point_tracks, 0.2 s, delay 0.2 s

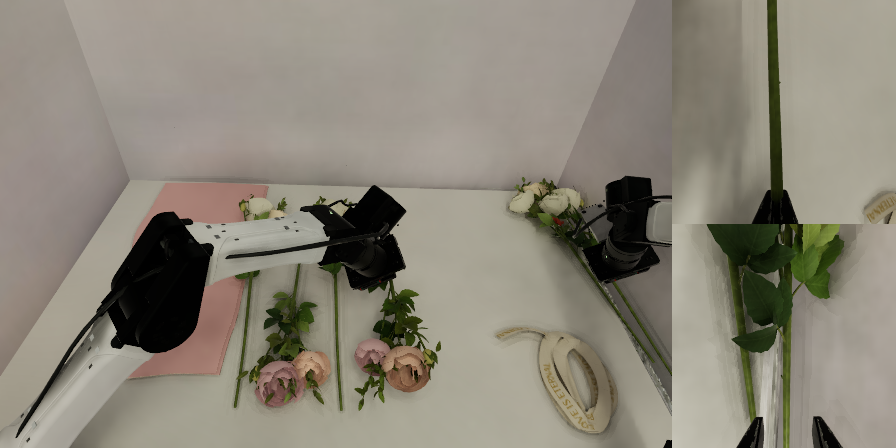R 543 89 859, 40 36 84, 89 -37 -26, 31. L 100 93 834, 44 32 84, 86 -41 -29, 5. Camera 691, 1 -75 -66
0: (623.0, 250.1, 0.758)
1: (600.0, 273.6, 0.866)
2: (627.3, 264.8, 0.852)
10: (364.6, 256.5, 0.733)
11: (394.7, 270.3, 0.830)
12: (383.0, 275.3, 0.837)

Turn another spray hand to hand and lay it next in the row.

0: (623.0, 250.1, 0.758)
1: (599.8, 273.7, 0.866)
2: (627.6, 264.7, 0.852)
10: (363.4, 271.5, 0.757)
11: (389.8, 283.6, 0.857)
12: (380.6, 287.3, 0.863)
